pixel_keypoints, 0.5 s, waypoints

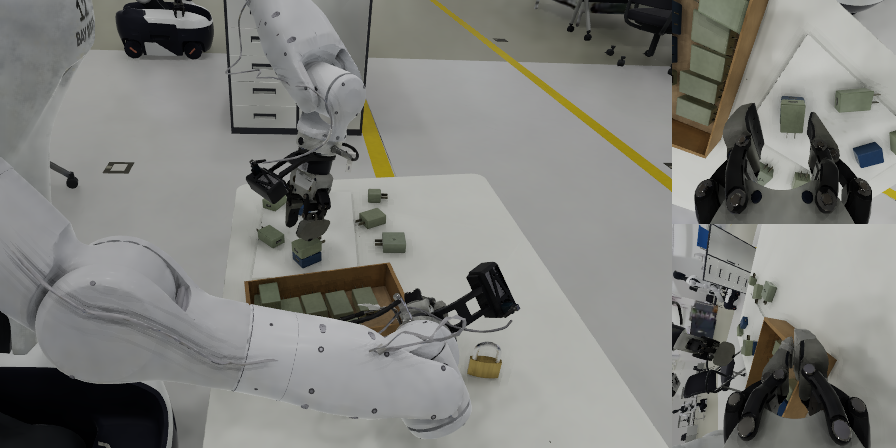R 133 123 789, 18 -18 97, 44 90 8, 0. L -64 9 928, -23 91 36, -65 -41 63, 55. Camera 612, 0 -83 -55

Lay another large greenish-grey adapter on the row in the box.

R584673503581620504587638503 L488400516461479522485509516
